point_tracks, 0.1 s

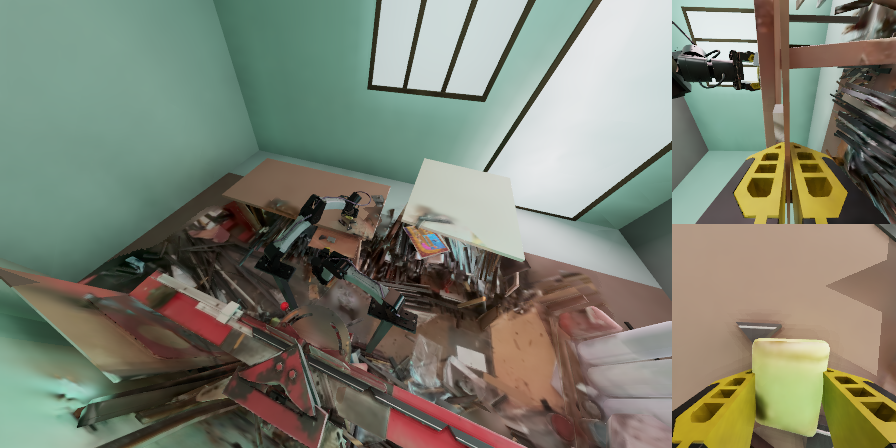R 105 -77 1371, 16 13 98, 94 27 -19, 53. L -49 163 1265, 37 -68 63, 4 69 72, 2. Camera 920, 0 -67 -74
0: (349.2, 209.6, 1.254)
1: (345.9, 211.8, 1.378)
2: (355.8, 214.5, 1.364)
10: (320.7, 264.1, 1.189)
11: (328.6, 250.1, 1.273)
12: (328.3, 248.1, 1.257)

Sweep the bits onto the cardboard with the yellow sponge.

0: (349.8, 214.6, 1.221)
1: (346.7, 217.9, 1.343)
2: (355.5, 219.9, 1.332)
10: (320.2, 263.3, 1.185)
11: (328.0, 249.1, 1.268)
12: (327.9, 247.3, 1.253)
